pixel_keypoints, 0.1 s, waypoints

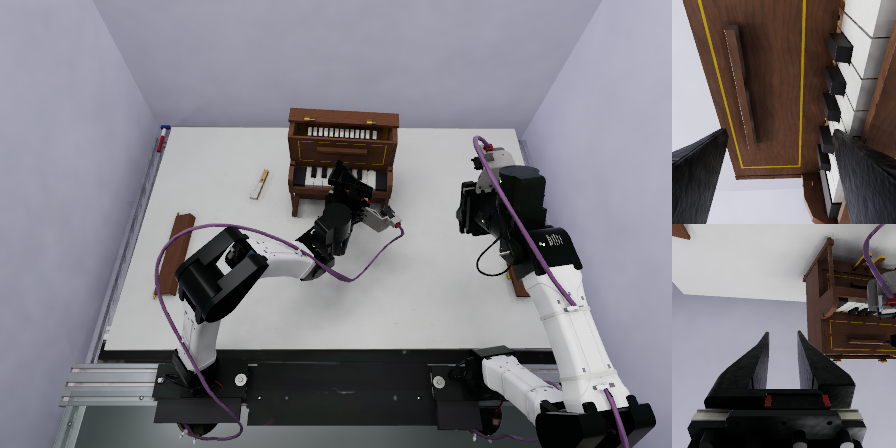R 265 -26 828, -15 -39 91, -99 13 -10, 27. L 13 -113 964, 28 -81 51, -5 52 85, 76. Camera 971, 1 -51 -86

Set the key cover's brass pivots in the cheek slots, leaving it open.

R659518501641479501617483500 L471514466487467470482426461
